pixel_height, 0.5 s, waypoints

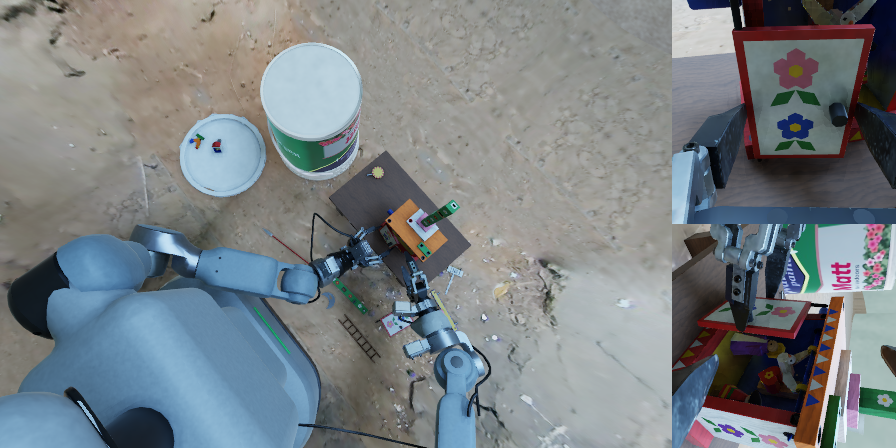R 182 936 38, -30 36 88, -9 -93 35, 100. L 147 1001 105, 82 35 45, 49 -2 -87, 68. Camera 1205, 0 99 14, 100 0 0

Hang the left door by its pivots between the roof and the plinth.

R404259270500500500501 L387237211499500501459
